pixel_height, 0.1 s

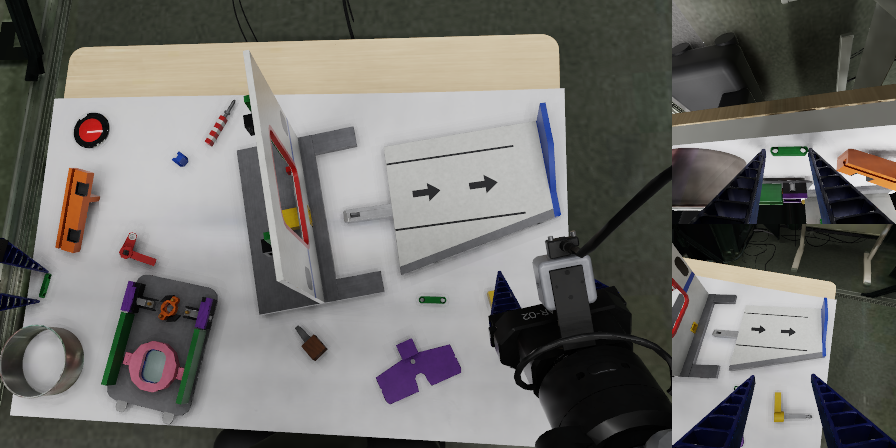R 119 655 85, -17 67 73, 97 0 23, 57. L -564 841 102, 48 87 -10, 21 0 98, 44. Camera 856, -13 97 21, 99 13 0

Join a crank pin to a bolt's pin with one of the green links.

R529272200500500500501 L035284015500500500489
